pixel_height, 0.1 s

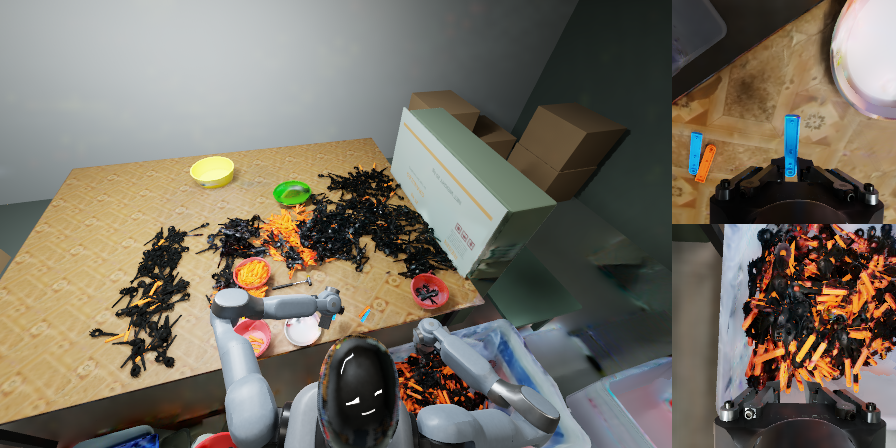R 416 1304 450, 10 99 2, 28 -1 -96, 24. L 44 1230 639, 14 91 39, -94 0 33, 12. Camera 1310, 2 71 70, 100 -3 0

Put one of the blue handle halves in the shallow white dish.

R419358005500500500501 L331312078499498500488
